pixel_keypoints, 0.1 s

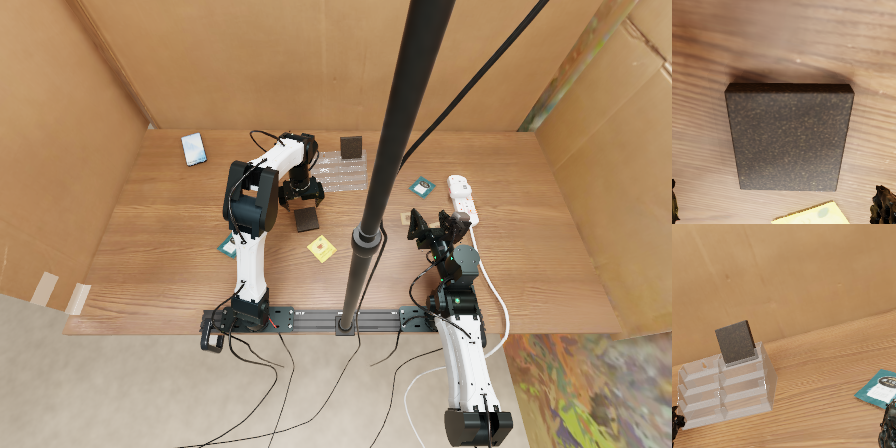R 251 -26 812, -16 -85 50, 92 5 38, 86. L -109 -60 973, 0 59 81, 98 -17 12, 85. Camera 899, 1 -48 -88

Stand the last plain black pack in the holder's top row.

R607545500 L463435502484471501450479501
